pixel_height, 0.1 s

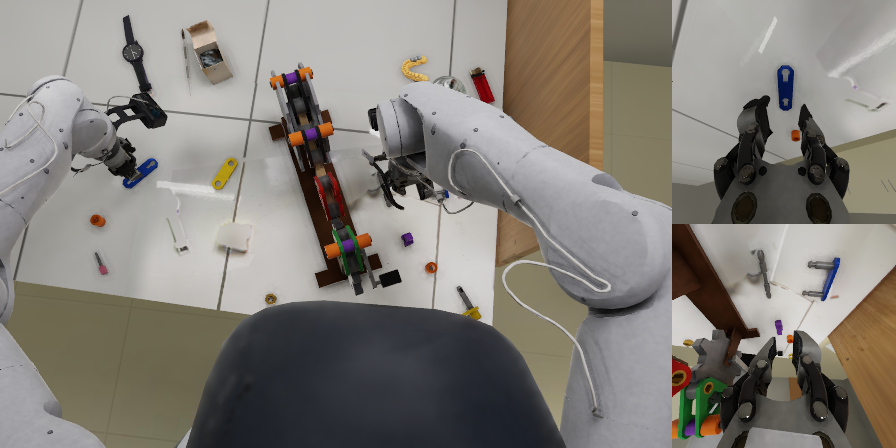R 133 898 261, 9 99 -7, 97 -7 22, 22. L -405 978 326, -1 100 0, 67 1 -74, 38. Camera 1030, 0 98 21, 100 0 0

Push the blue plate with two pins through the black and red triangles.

R432179095507505495499 L129167052500500500501
